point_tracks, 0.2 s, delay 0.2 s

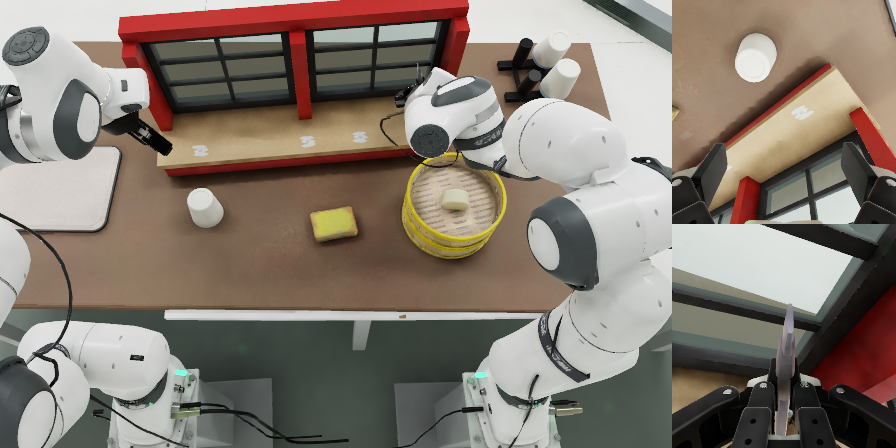R 203 -334 1232, 8 -55 83, 95 -22 -24, 11. L -364 -165 1027, 16 22 96, -80 -53 26, 88. Camera 1135, -1 -42 -91
0: (424.1, 101.6, 1.132)
1: (414.8, 85.5, 1.236)
2: (427.5, 81.8, 1.228)
10: (118.8, 115.0, 0.912)
11: (133.7, 127.6, 1.041)
12: (172.4, 154.3, 1.013)

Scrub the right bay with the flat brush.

0: (419.7, 106.8, 1.139)
1: (413.1, 91.3, 1.243)
2: (421.5, 89.0, 1.239)
10: (118.8, 115.2, 0.912)
11: (133.7, 127.7, 1.041)
12: (172.3, 154.5, 1.013)
